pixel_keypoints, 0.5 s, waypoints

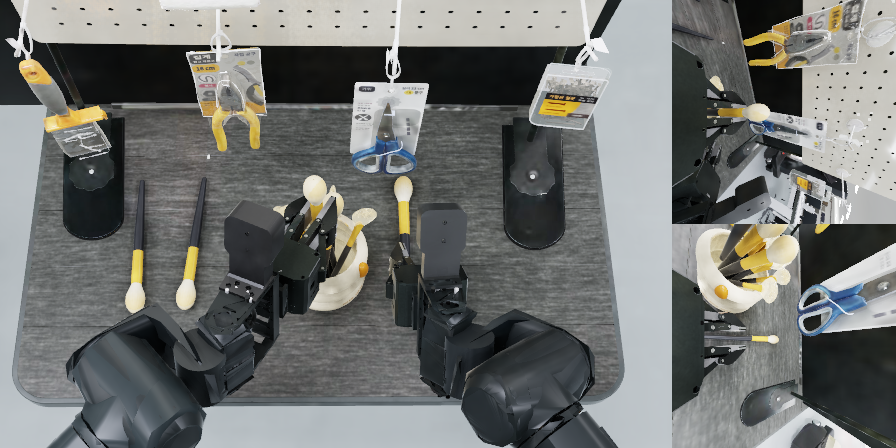R 96 40 1143, -9 -40 91, 100 -3 8, 23. L -18 -14 1019, 41 -64 64, 91 33 -25, 13. Camera 1143, 0 -39 -92

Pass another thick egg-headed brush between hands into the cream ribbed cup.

R586595526555541527593540526 L435599520493495522477487519
